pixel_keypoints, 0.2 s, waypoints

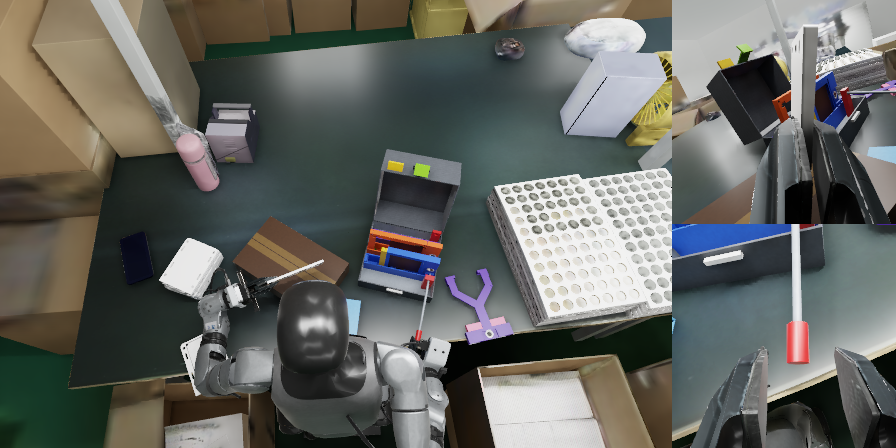R 214 299 1027, 5 -46 88, 95 29 10, 36. L -154 142 1011, 92 -38 -10, 37 92 -12, 6. Camera 1120, -2 -47 -88

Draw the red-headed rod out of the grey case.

R594738491576676493599686493 L396611500439590500437580500
